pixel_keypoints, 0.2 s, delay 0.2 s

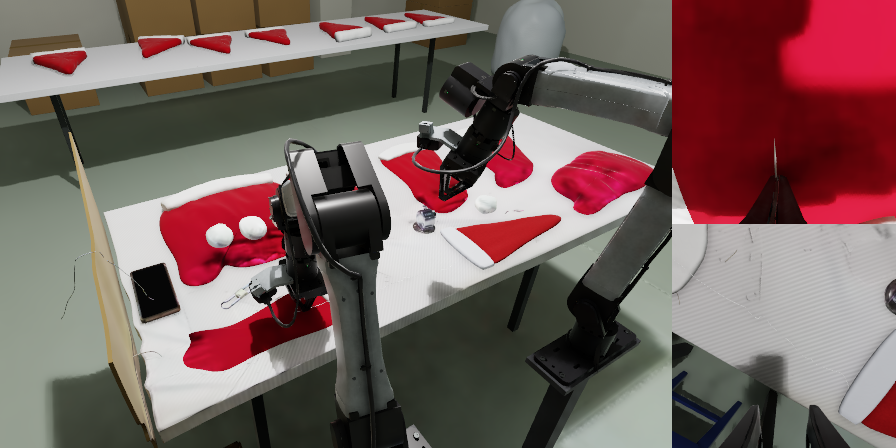R 211 -63 847, -31 67 67, 49 -49 72, 24. L -62 161 881, 0 82 58, -40 -53 75, 1. Camera 659, 0 -82 -57

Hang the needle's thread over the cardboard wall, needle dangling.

R643376500606459497613442502 L462522449460592452463600457
